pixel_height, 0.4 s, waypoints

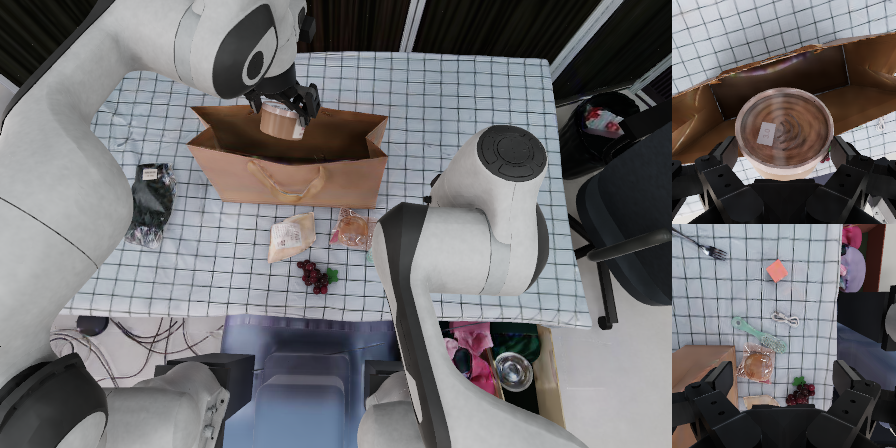R 173 701 176, -1 100 1, -3 1 -100, 85. L -97 645 373, 1 100 -4, 94 -2 -33, 80. Camera 1026, 0 97 26, 100 0 0

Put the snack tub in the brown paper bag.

L286109384498496503460
